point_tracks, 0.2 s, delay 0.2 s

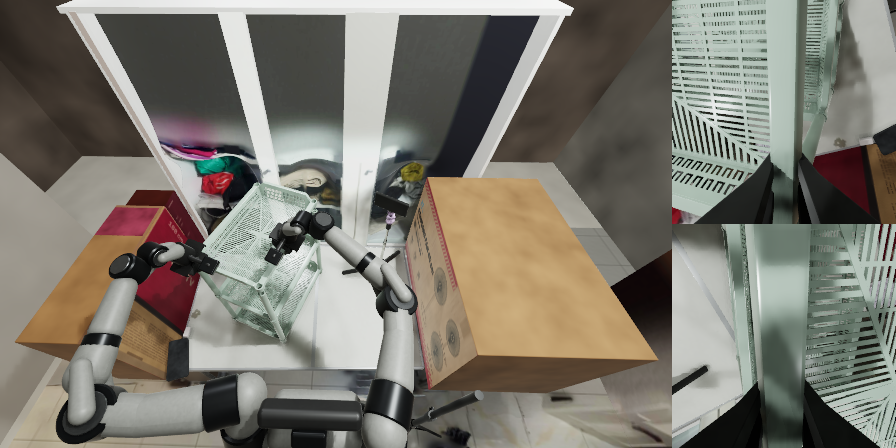R -179 89 938, -30 57 76, -88 -47 0, 21. L -411 133 873, 22 43 87, -36 87 -34, 13. Camera 1306, 0 -64 -77
0: (289.5, 230.8, 0.847)
1: (288.7, 253.0, 0.938)
2: (278.1, 247.4, 0.938)
10: (179.3, 253.2, 0.768)
11: (203.9, 270.8, 0.867)
12: (209.2, 261.3, 0.878)

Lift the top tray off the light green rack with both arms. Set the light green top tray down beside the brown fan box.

0: (288.5, 226.4, 0.832)
1: (285.1, 247.9, 0.923)
2: (279.9, 245.1, 0.923)
10: (176.9, 249.6, 0.755)
11: (202.9, 266.2, 0.856)
12: (206.3, 260.3, 0.863)
